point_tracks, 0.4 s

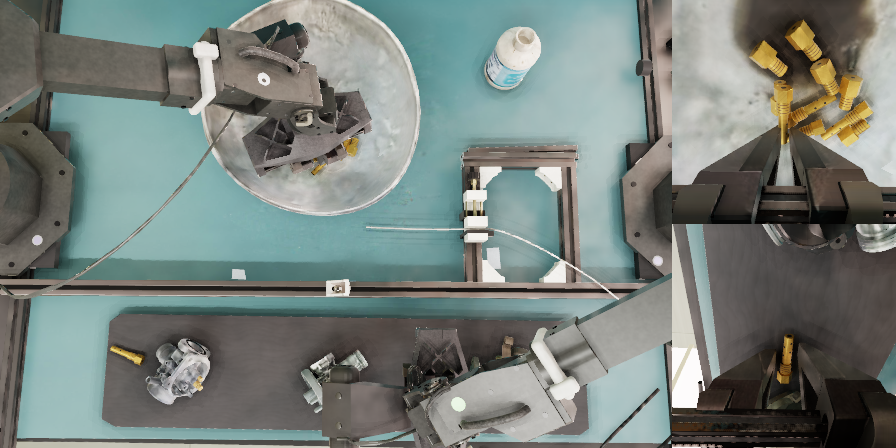R 122 204 740, 9 17 98, 1 -99 17, 14. L -32 -94 795, 1 18 98, 92 -38 6, 5. Camera 793, 0 -18 -98
0: (442.4, 399.4, 0.622)
1: (434.5, 401.9, 0.737)
2: (433.9, 373.9, 0.742)
10: (306.2, 122.7, 0.677)
11: (320.4, 150.4, 0.795)
12: (303.2, 157.4, 0.794)

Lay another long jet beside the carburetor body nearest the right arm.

0: (441.9, 384.9, 0.583)
1: (433.4, 389.5, 0.698)
2: (431.7, 360.8, 0.703)
10: (281.1, 124.3, 0.609)
11: (299.1, 156.5, 0.728)
12: (283.2, 160.3, 0.727)
